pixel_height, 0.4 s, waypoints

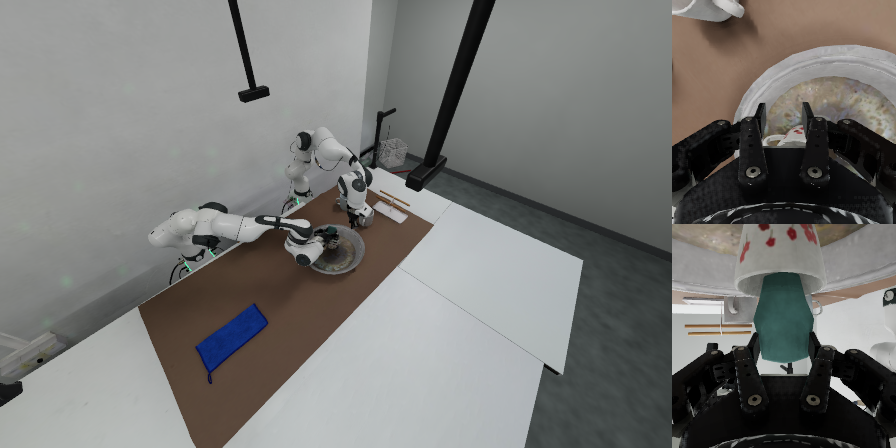R -26 982 880, 37 37 85, -91 -3 41, 54. L 92 966 915, -4 98 19, 20 19 -96, 40. Camera 1127, 0 72 69, 100 0 0

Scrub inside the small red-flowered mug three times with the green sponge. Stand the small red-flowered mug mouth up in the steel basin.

R332233122500501500460 L352225161500500500501
